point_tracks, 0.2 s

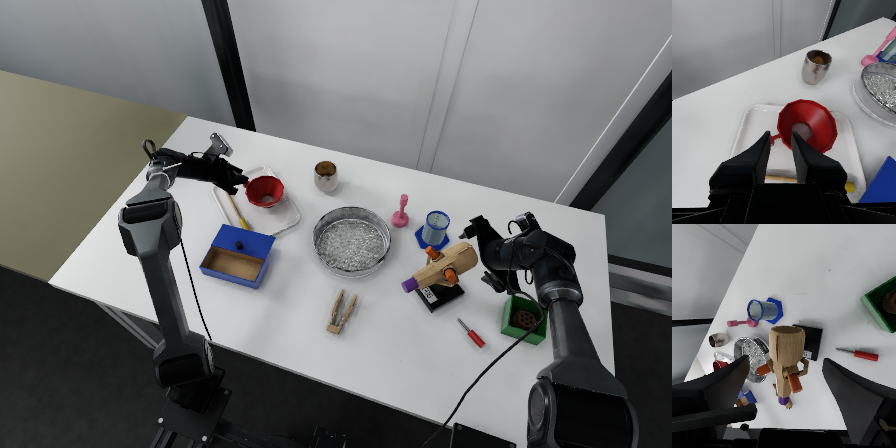R 299 68 840, -16 12 98, 44 90 -4, 91. L -266 -135 1109, 61 3 79, 58 66 -47, 27. Camera 928, -1 -58 -82
0: (510.8, 253.3, 0.723)
1: (465.3, 232.6, 0.842)
2: (489.3, 279.9, 0.838)
10: (203.3, 169.9, 1.014)
11: (244.7, 181.0, 1.098)
12: (236.9, 170.9, 1.120)

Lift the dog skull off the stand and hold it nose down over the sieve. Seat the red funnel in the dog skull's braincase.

0: (510.8, 253.8, 0.722)
1: (464.6, 233.9, 0.842)
2: (489.1, 281.2, 0.837)
10: (193.9, 172.0, 1.018)
11: (236.3, 183.3, 1.100)
12: (229.2, 173.2, 1.122)
